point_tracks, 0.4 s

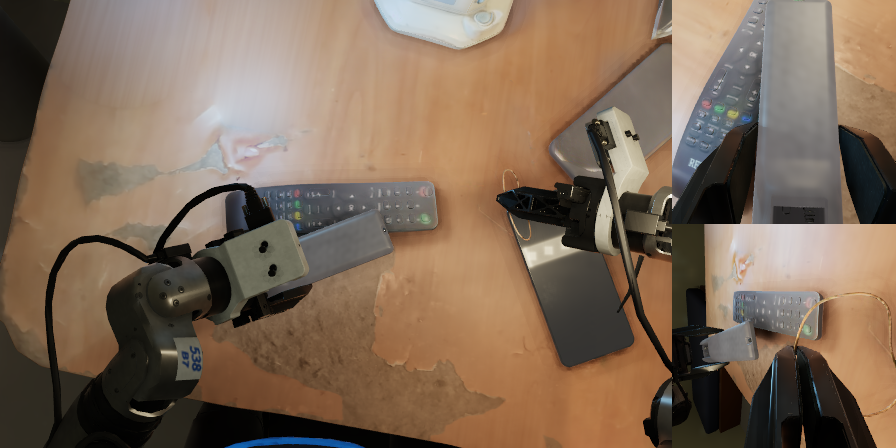R 159 -22 783, -79 -18 58, 58 8 81, 2. L -40 37 798, 63 -14 77, 35 93 -12, 44. Camera 861, 2 -13 -99
0: (641.5, 223.7, 0.713)
1: (505.0, 199.1, 0.775)
2: (514.8, 201.5, 0.792)
10: (196.0, 289.5, 0.707)
11: (305.2, 296.6, 0.795)
12: (281.1, 232.0, 0.802)

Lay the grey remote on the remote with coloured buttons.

0: (642.8, 211.5, 0.719)
1: (504.3, 182.7, 0.769)
2: (511.0, 186.3, 0.787)
10: (210.0, 280.3, 0.707)
11: (310.9, 275.5, 0.796)
12: (305.7, 254.7, 0.799)
